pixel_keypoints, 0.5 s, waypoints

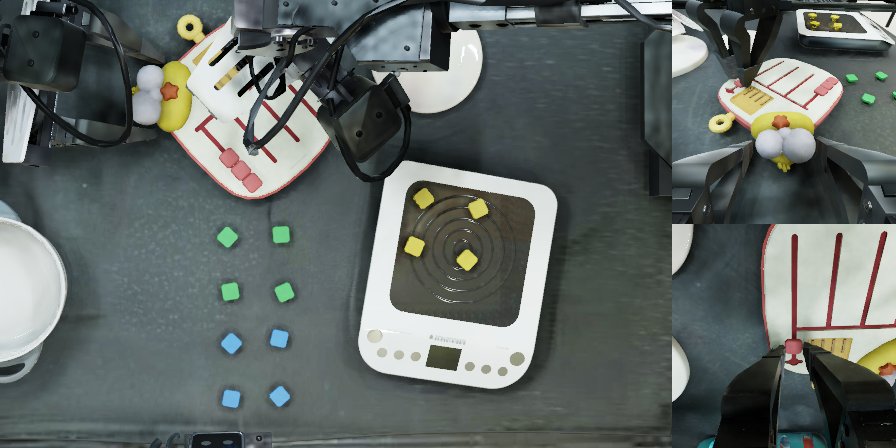R -64 -147 847, -17 -1 99, -72 69 -11, 12. L -159 -108 852, 81 14 57, -13 99 -6, 54. Camera 884, 11 0 -99

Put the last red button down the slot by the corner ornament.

R443210500438236499421260501 L169256500308337501314276499
